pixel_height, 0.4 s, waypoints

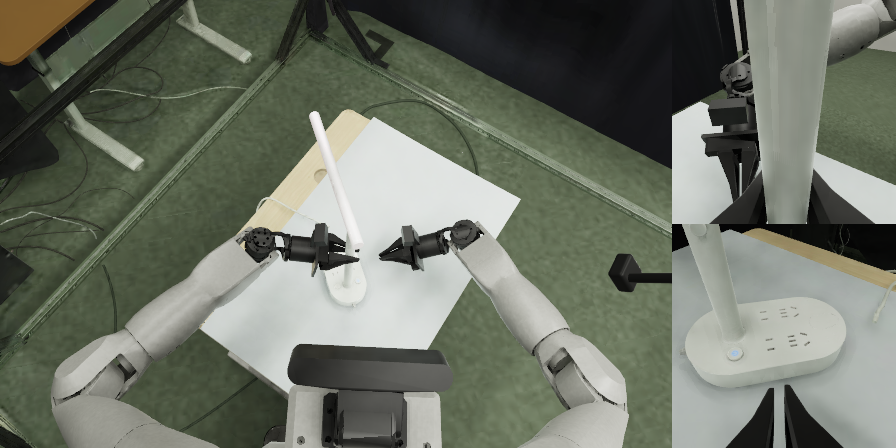R 131 1297 524, -92 39 -9, -9 2 100, 7. L 48 1148 468, 99 16 -5, -5 -1 -100, 21. Camera 1374, 1 90 43, 100 -1 0

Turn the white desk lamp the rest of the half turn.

R385257073501512497493 L361252235501464497479
